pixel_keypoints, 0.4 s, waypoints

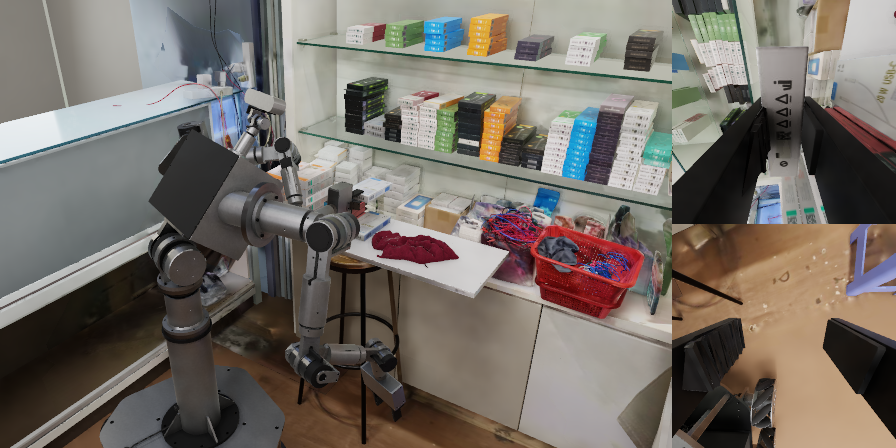R 165 580 1739, 19 79 58, 61 37 -70, 72. L 78 -97 1928, 55 -30 78, -7 91 41, 22. Base. Camera 928, 0 -90 -44

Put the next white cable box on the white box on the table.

R546739500 L503493494522485492524472495 B500500500
